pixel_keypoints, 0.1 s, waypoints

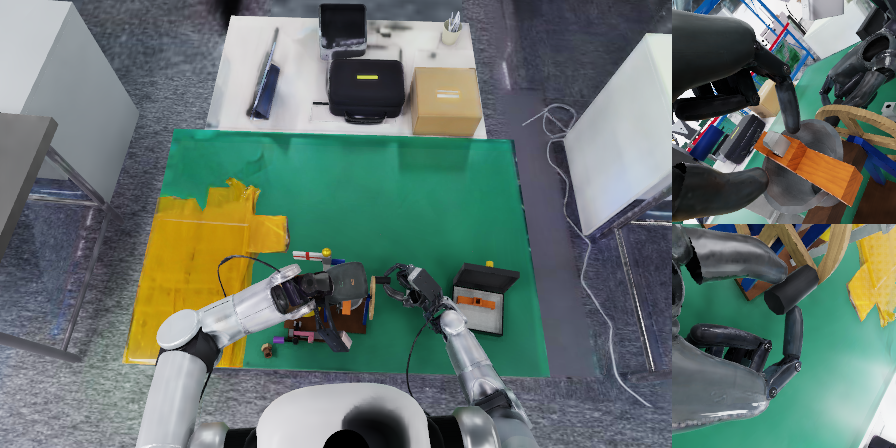R 134 151 1228, -98 4 21, 7 -87 49, 20, tips 66 134 62, 40 128 140, 26 99 68, 2 107 71, -20 113 68. L 26 170 1123, 1 15 99, -100 -6 2, 34, tips 52 -123 93, 6 -133 148, -8 -97 68, -29 -99 69, -49 -98 67. Camera 1326, 1 -41 -91

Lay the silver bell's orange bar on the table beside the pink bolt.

R595583500550589504550578496t500500500i500500500 L511603514501603512519605513t500500500i500500500
